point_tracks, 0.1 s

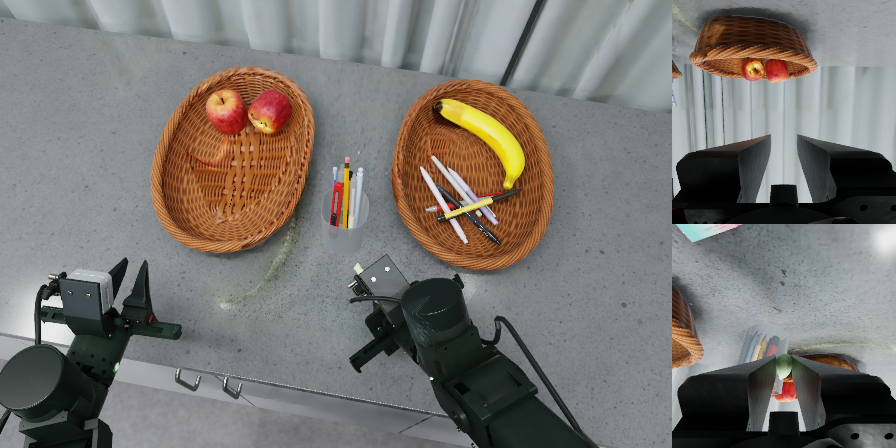R 63 104 705, -35 -26 90, -80 58 -15, 13. L -258 57 652, 14 -80 59, -99 -12 6, 24. Camera 775, 1 -43 -90
0: (426.2, 339.3, 0.597)
1: (391.4, 292.1, 0.707)
2: (372.6, 306.3, 0.703)
10: (94.6, 358.6, 0.581)
11: (116.9, 266.8, 0.654)
12: (150.5, 271.3, 0.651)

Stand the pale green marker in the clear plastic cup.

0: (425.4, 335.8, 0.594)
1: (386.6, 292.3, 0.704)
2: (375.5, 301.7, 0.702)
10: (94.6, 358.6, 0.581)
11: (116.7, 266.9, 0.654)
12: (150.8, 271.4, 0.651)
